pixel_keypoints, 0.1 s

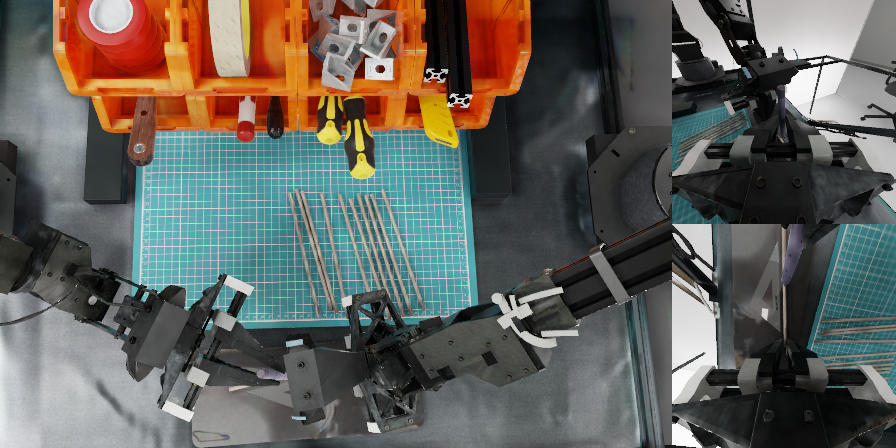R 26 170 748, -30 23 93, -20 -96 17, 3. L -69 163 656, 89 44 14, -41 89 -19, 7. Camera 791, 5 -19 -98

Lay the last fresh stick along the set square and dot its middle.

R558701494521716494518693493 L338653503435732504443707503
